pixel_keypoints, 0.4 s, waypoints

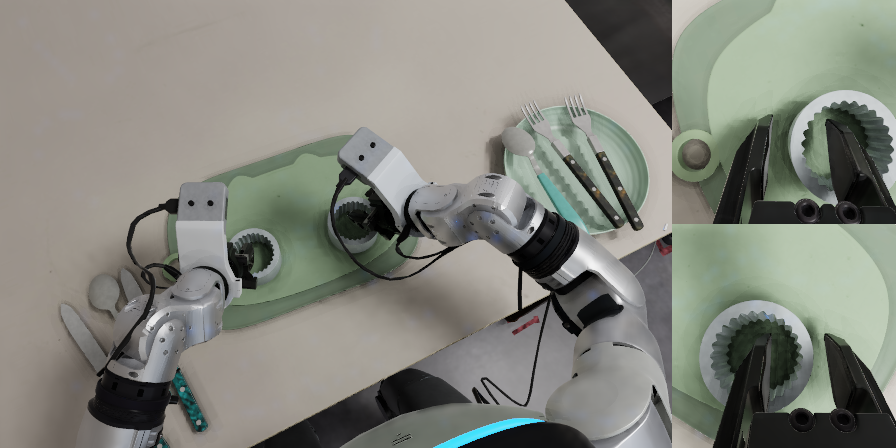R 34 -24 701, -51 -8 86, 62 -73 29, 34. L -132 30 681, 5 -30 95, 100 7 -3, 34. Camera 675, 0 -37 -93

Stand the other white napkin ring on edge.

R583481502520481508530465494 L372593502406536503392535501
